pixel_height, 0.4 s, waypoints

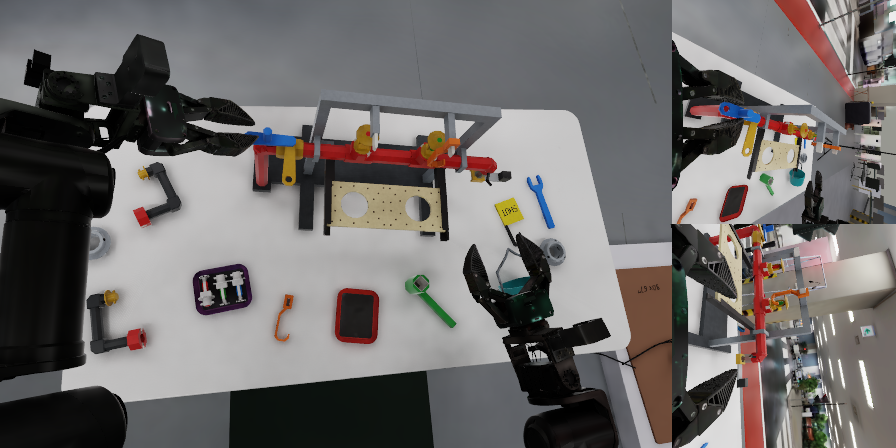R 384 651 174, -26 3 97, 96 14 25, 95. L -40 601 306, 81 53 23, 28 0 -96, 21. Camera 850, 16 95 25, 99 -16 0

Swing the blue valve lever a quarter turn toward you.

L264134236500501500499
